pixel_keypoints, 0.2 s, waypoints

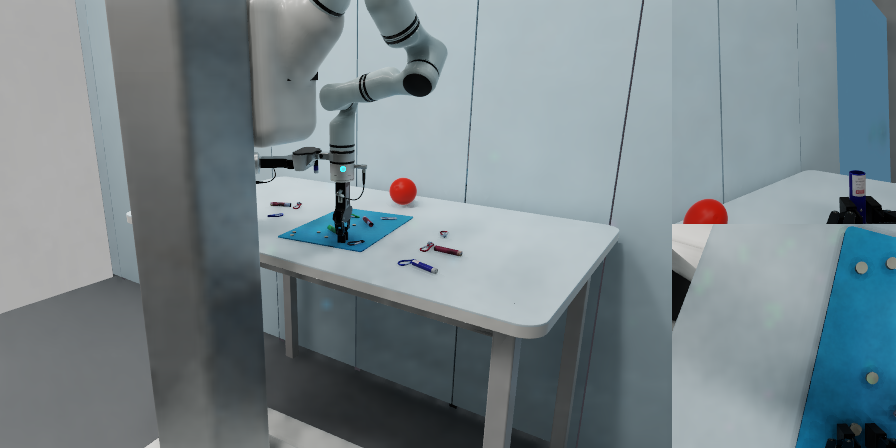R 17 30 1228, 1 96 28, 29 -27 92, 16. L -57 -161 1321, 100 -2 4, 5 28 -96, 12. Camera 390, -1 -96 -28

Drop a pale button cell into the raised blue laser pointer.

R507446500505522506508519495 L431408499478408504478406495
